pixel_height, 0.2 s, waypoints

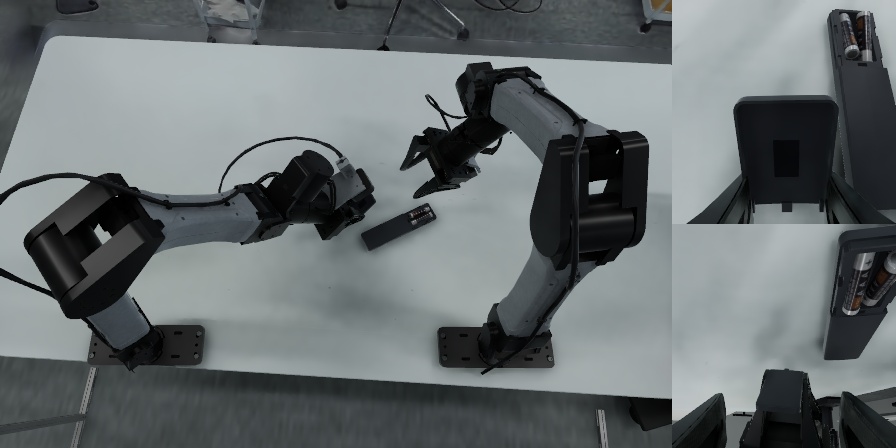R 142 735 344, -59 78 -21, 34 0 -94, 58. L 31 776 302, 68 70 25, 44 -11 -89, 37. Camera 817, 0 94 33, 100 0 0

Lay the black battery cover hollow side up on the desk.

R419186079505498488499 L355204057496493514494
